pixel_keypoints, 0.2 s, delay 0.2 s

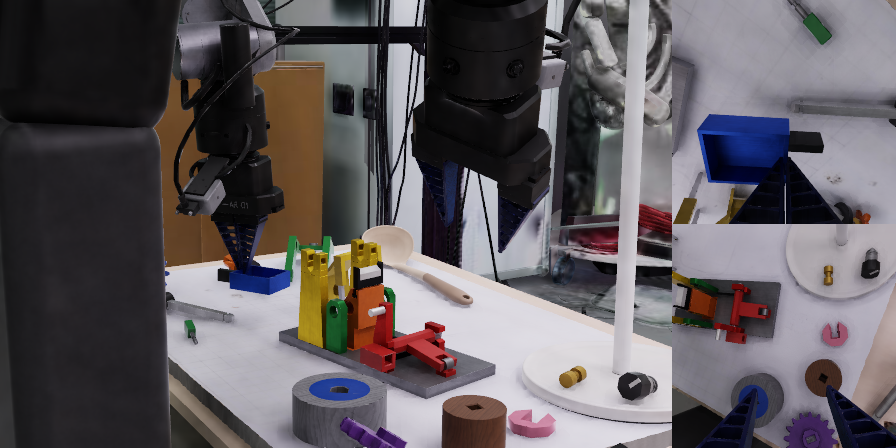R 124 3 862, 9 72 69, 76 40 -51, 55. L -120 55 1257, 3 97 25, -91 -8 40, 3. Camera 385, 0 -98 -21

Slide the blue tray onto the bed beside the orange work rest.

R641346500603479501678533499 L394431480392569479405570481
